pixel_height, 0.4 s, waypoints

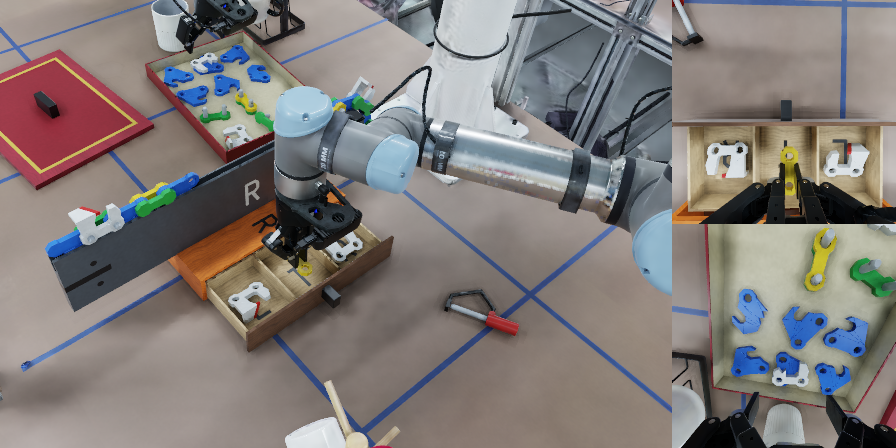R -239 834 1255, -23 95 22, -68 0 -73, 88. L -8 847 669, -1 100 0, -75 -1 -66, 15. Camera 904, 5 75 66, 100 -7 0

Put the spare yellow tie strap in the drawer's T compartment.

R205043070500500500500 L298265033500500500486
